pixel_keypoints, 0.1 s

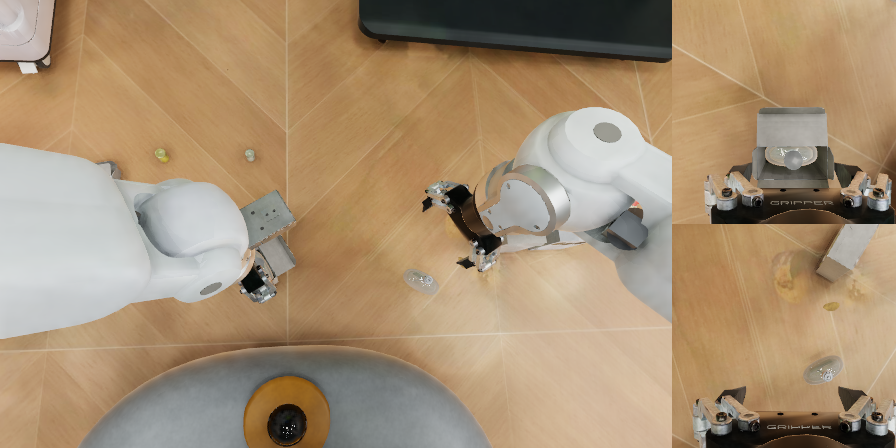R 160 17 624, -12 22 97, 53 84 -13, 87. L -126 61 651, 0 15 99, 52 84 -13, 80. Camera 776, 11 -22 -97

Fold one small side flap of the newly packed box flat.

R641489500585470500627564500 L401548487435596490404518489
